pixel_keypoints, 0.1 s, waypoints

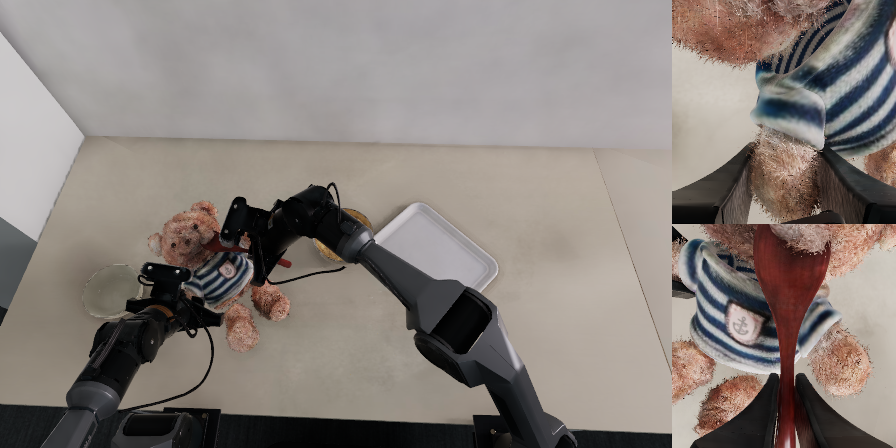R -154 54 760, -51 35 78, 18 -85 50, 9. L -276 147 763, 2 -5 100, 99 17 -1, 33. Camera 868, -1 -49 -87

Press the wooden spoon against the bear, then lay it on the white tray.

R469511503439551506443536500 L328641499362616499350614499
